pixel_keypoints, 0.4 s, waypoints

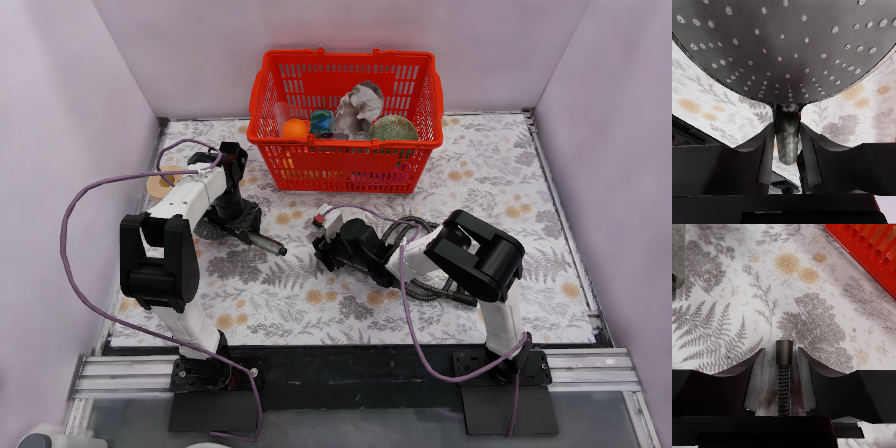R -32 59 1048, -69 -22 69, 62 -68 39, 41. L -208 26 992, -7 47 88, 47 -76 45, 31. Camera 947, -3 -51 -86

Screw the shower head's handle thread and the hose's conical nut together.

R520554503480542503493521500 L407478500416512493412520507
